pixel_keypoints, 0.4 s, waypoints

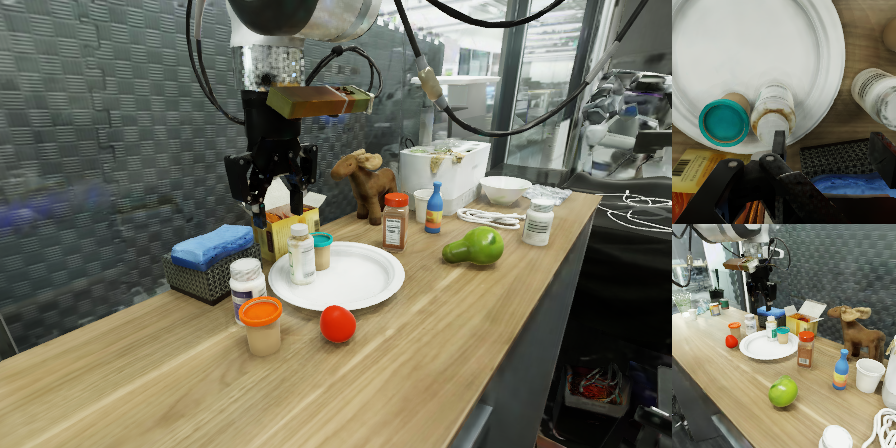R -82 -11 497, 0 93 38, -66 28 -69, 60. Camera 298, -3 -93 -37

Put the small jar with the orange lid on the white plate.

R410448267456572313385626255
